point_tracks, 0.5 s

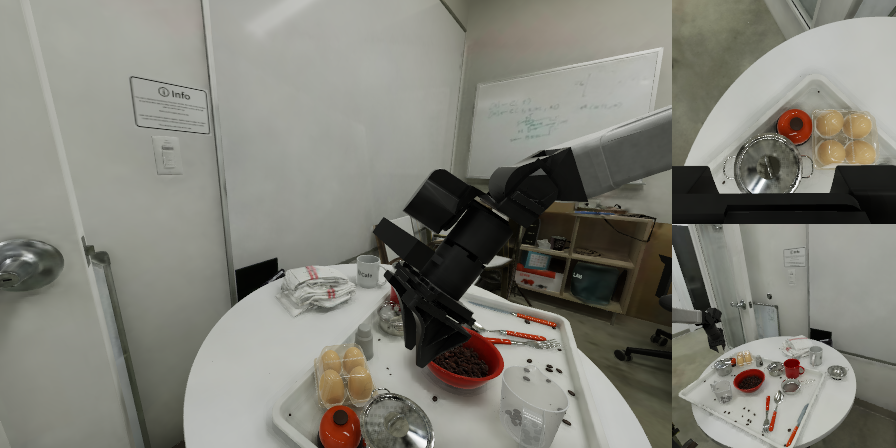R 114 174 345, -58 81 11, -20 -27 94, 29. Camera 426, 1 -97 -24
0: (474.1, 282.5, 0.331)
1: (428.1, 364.8, 0.322)
2: (409.9, 338.0, 0.368)

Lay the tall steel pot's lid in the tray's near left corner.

0: (469.3, 305.7, 0.335)
1: (434.3, 395.4, 0.319)
2: (412.7, 366.7, 0.364)
